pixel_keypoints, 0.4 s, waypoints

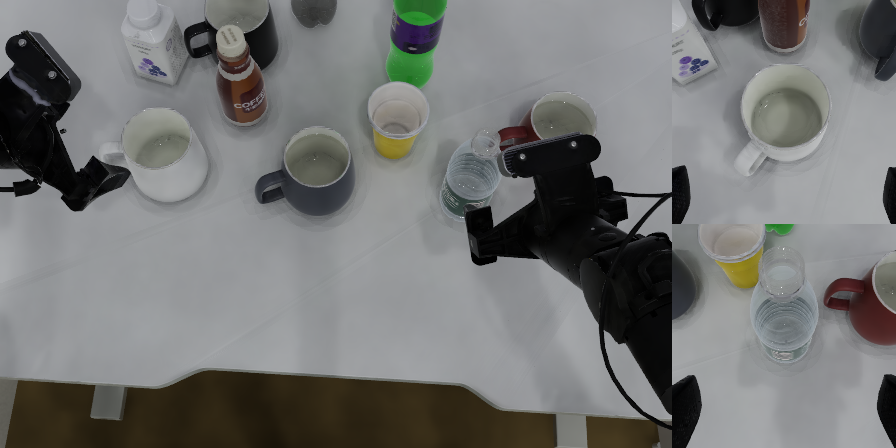R 183 -20 772, -17 -29 94, 96 -25 10, 93. L -259 -85 802, 39 -5 92, 68 69 -25, 100. Camera 891, 0 -36 -93

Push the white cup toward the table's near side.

R734518500628483500729441499 L169351520294426511234309516
